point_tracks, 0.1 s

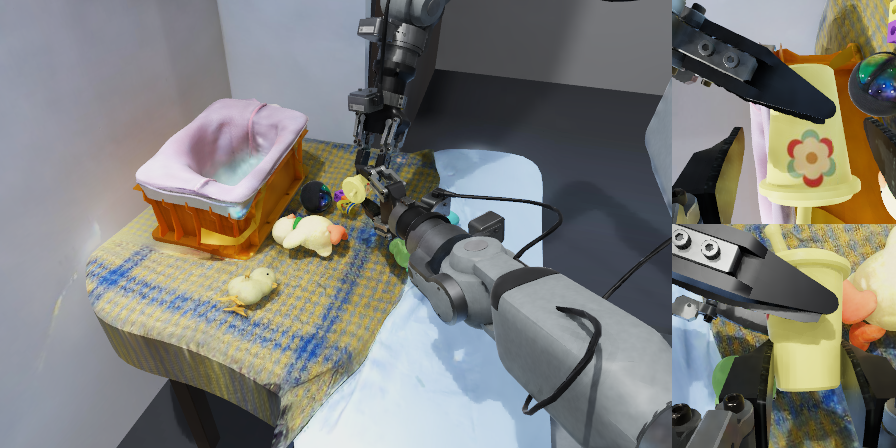R 53 -71 782, -22 96 19, -73 -29 62, 32. L 41 -65 771, -45 -44 77, 13 82 55, 57. Camera 601, 0 -76 -65
0: (384.9, 108.9, 0.760)
1: (380.0, 184.9, 0.766)
2: (355.8, 177.7, 0.799)
10: (402.1, 216.1, 0.678)
11: (363.3, 204.5, 0.792)
12: (358.5, 163.6, 0.750)

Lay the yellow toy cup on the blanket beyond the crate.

0: (384.0, 108.1, 0.762)
1: (370.9, 181.7, 0.778)
2: (361.7, 178.8, 0.791)
10: (402.5, 215.9, 0.678)
11: (364.3, 208.0, 0.796)
12: (358.5, 159.2, 0.746)
